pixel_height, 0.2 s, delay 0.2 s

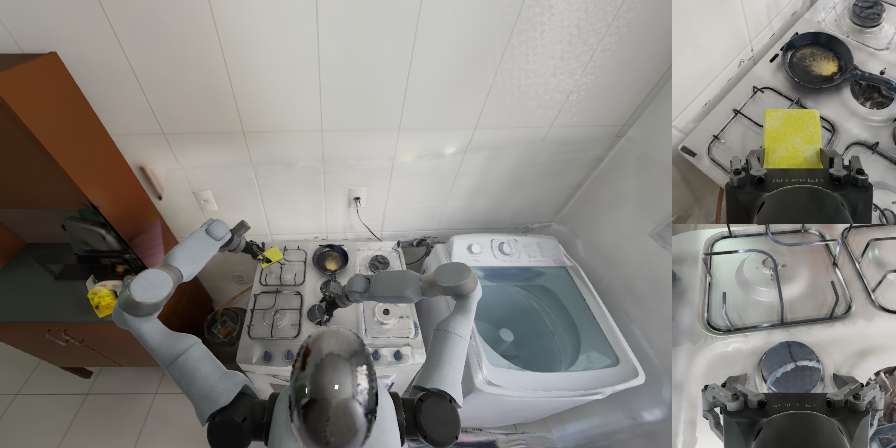R -85 1129 553, -57 82 8, 14 0 99, 101. L -300 961 736, 43 85 31, 57 1 -82, 65. Camera 1136, 0 72 70, 100 0 0

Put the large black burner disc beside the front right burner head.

R322310042500500500501 L269257175500500500496
